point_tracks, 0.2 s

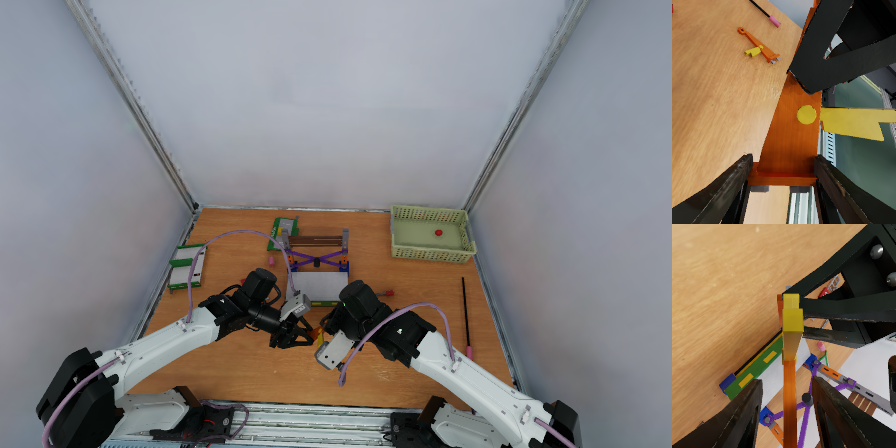R -17 250 687, -59 26 77, -68 -67 -30, 34. L -70 283 705, 84 47 26, 12 31 -94, 41. Camera 895, 0 -63 -77
0: (361.1, 326.6, 0.595)
1: (336.6, 331.4, 0.695)
2: (321.5, 319.0, 0.679)
10: (265.3, 317.7, 0.674)
11: (308.7, 344.5, 0.677)
12: (308.1, 327.9, 0.734)

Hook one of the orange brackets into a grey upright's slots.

0: (361.1, 326.6, 0.595)
1: (335.9, 330.8, 0.694)
2: (322.0, 319.4, 0.679)
10: (265.3, 317.7, 0.674)
11: (308.5, 338.6, 0.696)
12: (308.3, 333.2, 0.715)
